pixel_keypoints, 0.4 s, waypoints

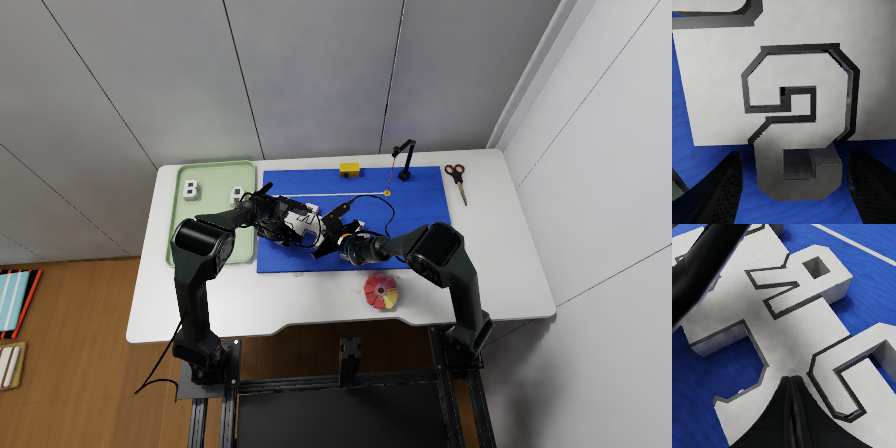R -34 29 1125, -48 -17 86, 76 -56 31, 0. L -169 48 1137, 3 41 91, 92 34 -18, 55. Camera 1057, 0 -47 -88

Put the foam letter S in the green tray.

R511535512490528514495523514 L437499500454528502434517500
